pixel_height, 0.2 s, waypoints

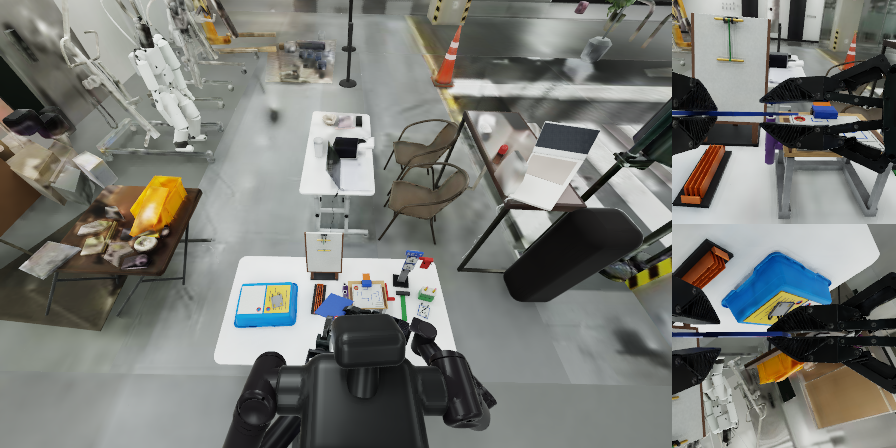R 68 1183 431, -87 24 43, -3 -90 43, 23. L -5 1168 393, 16 42 89, 3 90 -43, 4. Camera 1420, 1 79 62, 100 -2 0

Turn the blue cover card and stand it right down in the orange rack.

R349313241500500500501 L330319252500500500496
